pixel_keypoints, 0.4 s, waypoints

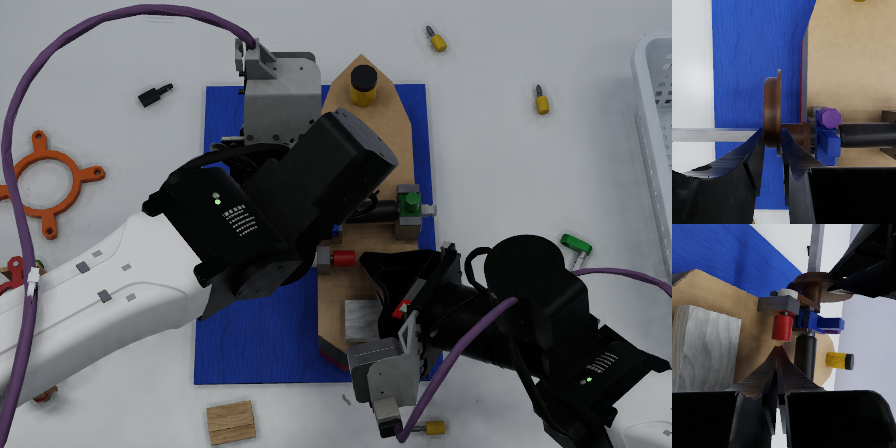R 31 38 789, -85 -20 48, -14 -80 -58, 0. L -50 -27 781, -4 -40 92, 100 -2 3, 13. Camera 860, 1 -37 -93

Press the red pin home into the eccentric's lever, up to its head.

R642609500522575500520550500 L443540500462455500430456500
